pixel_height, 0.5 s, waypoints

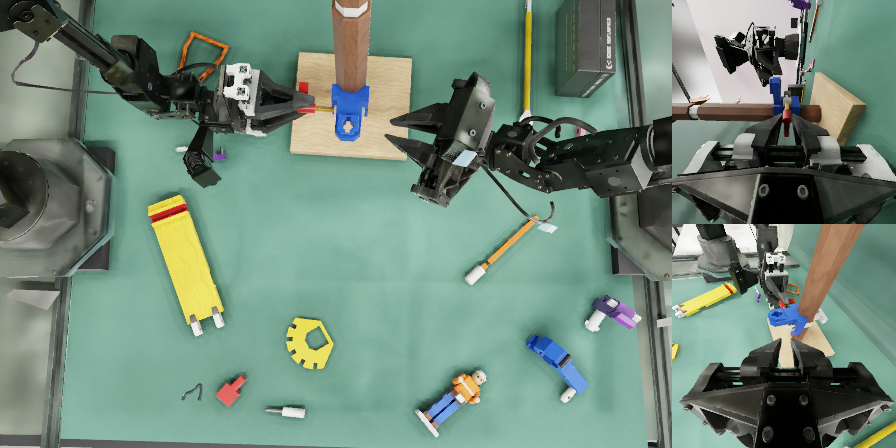R 60 679 243, -80 46 38, 38 -10 92, 16. L -65 705 287, 100 -1 -8, 1 100 0, 12. Camera 795, -3 98 17, 100 3 0

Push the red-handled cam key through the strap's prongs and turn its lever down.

R395130116500500500499 L311108090500500500488
